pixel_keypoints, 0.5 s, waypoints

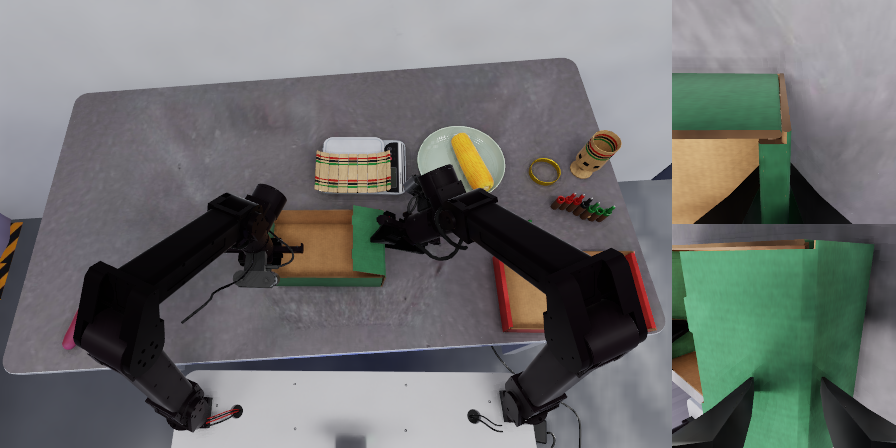R 94 37 850, -65 29 70, 76 28 59, 40. L -149 79 899, 3 38 92, -100 -1 3, 8. Camera 878, -5 -41 -91

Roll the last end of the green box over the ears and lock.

R572496482527524514556532498 L421526501428555500437555501
